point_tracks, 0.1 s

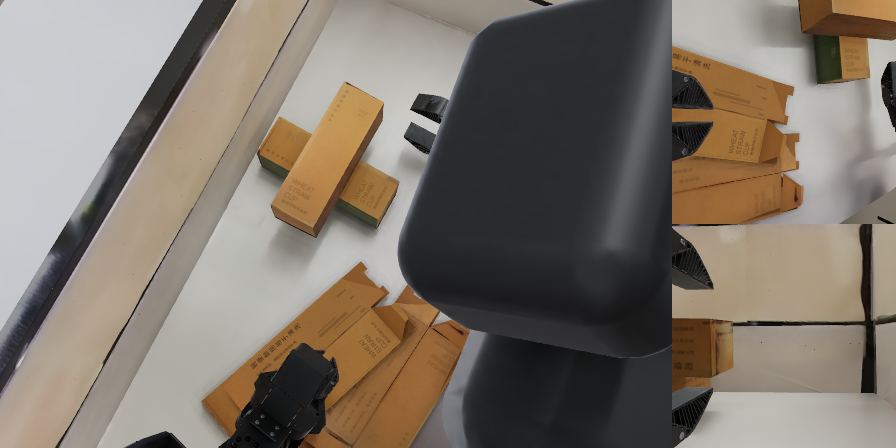R 104 -156 874, -87 -47 13, 0 27 96, 87. L -19 183 786, 35 -24 90, 80 57 -16, 13. Camera 901, 0 -26 -97
0: (483.0, 153.9, 0.858)
1: (412.2, 99.0, 0.822)
2: (403.9, 131.6, 0.926)
10: (281.1, 413.6, 0.677)
11: (331.6, 372.8, 0.783)
12: (311.2, 357.2, 0.788)

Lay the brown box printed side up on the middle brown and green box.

done
